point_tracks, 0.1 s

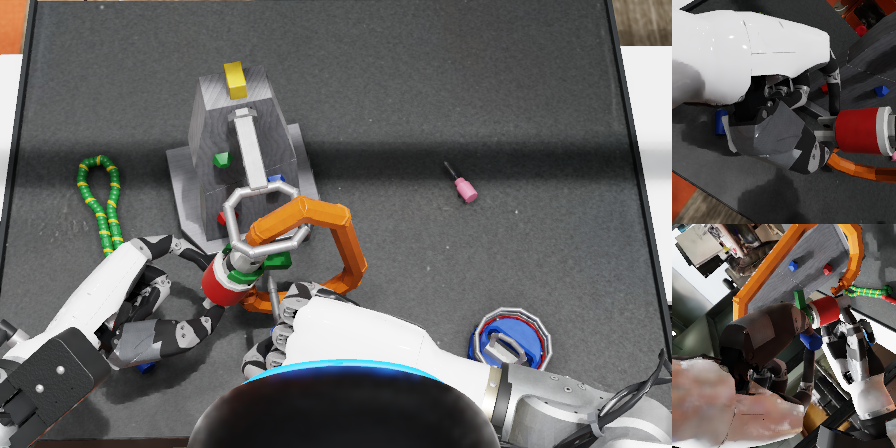R -38 86 692, -48 -19 85, -87 -4 -50, 14, tips 5 86 180, -5 118 177, -14 82 116, -32 84 115, -51 89 116. L -99 57 781, 91 -3 41, 22 87 -43, 29, tips -3 -80 182, -12 -125 180, -21 -81 116, -38 -83 114, -56 -87 113. Camera 861, 3 -42 -91
0: (368.5, 399.1, 0.589)
1: (304.3, 341.6, 0.700)
2: (263.2, 342.5, 0.684)
3: (0.005, 0.086, 0.180)
4: (-0.005, 0.118, 0.177)
5: (-0.014, 0.082, 0.116)
6: (-0.032, 0.084, 0.115)
7: (-0.051, 0.089, 0.116)
10: (65.9, 302.7, 0.731)
11: (220.8, 320.9, 0.770)
12: (210.9, 267.2, 0.791)
13: (-0.003, -0.080, 0.182)
14: (-0.012, -0.125, 0.180)
15: (-0.021, -0.081, 0.116)
16: (-0.038, -0.083, 0.114)
17: (-0.056, -0.087, 0.113)

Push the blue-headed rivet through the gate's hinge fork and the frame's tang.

0: (353.3, 400.3, 0.588)
1: (282.9, 341.1, 0.696)
2: (258.2, 342.0, 0.686)
10: (65.9, 302.3, 0.731)
11: (217.9, 304.4, 0.776)
12: (213.9, 282.4, 0.785)
13: (-0.003, -0.079, 0.182)
14: (-0.012, -0.124, 0.180)
